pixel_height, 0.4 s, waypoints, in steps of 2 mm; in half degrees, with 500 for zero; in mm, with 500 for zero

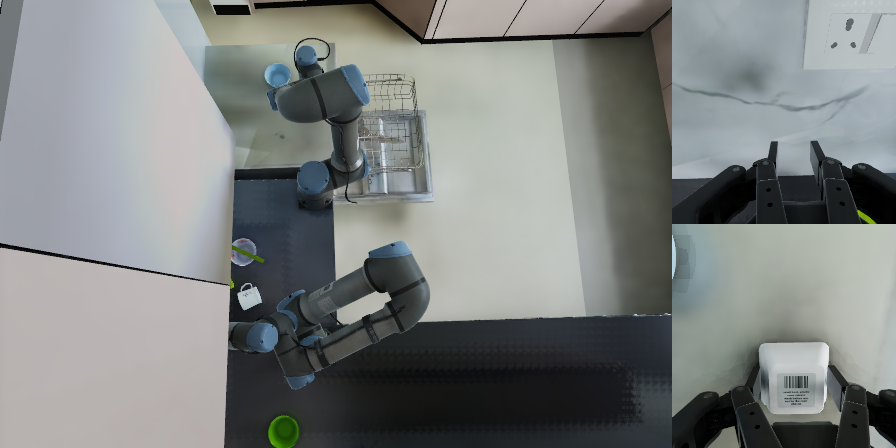R -109 1576 871, -1 100 0, 99 1 13, 63. L -449 1257 -90, -85 52 1, 0 -2 100, 32. Camera 2418, 0 98 20, 100 0 0

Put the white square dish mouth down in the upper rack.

R311099421500500500460 L190332580500500500501
